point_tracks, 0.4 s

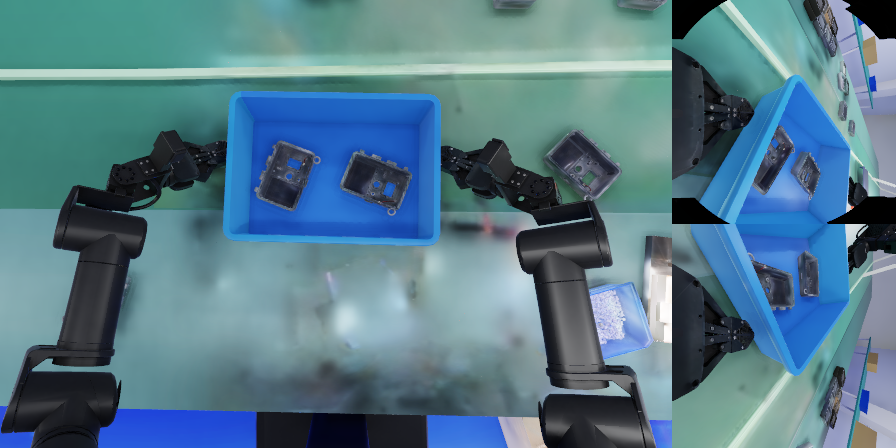R 218 -153 843, -59 -42 69, 57 -82 -2, 0. L -225 -162 856, 65 -39 66, 53 85 -1, 0. Camera 881, -3 -7 -100
0: (485.3, 171.1, 0.760)
1: (435.1, 156.5, 0.843)
2: (440.4, 148.8, 0.843)
10: (183.1, 165.9, 0.777)
11: (235.2, 153.6, 0.856)
12: (230.4, 145.8, 0.856)

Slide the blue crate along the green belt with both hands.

0: (478.1, 159.9, 0.758)
1: (427.3, 147.1, 0.839)
2: (432.4, 139.3, 0.839)
10: (189.7, 156.0, 0.775)
11: (242.3, 144.7, 0.851)
12: (237.6, 136.8, 0.851)
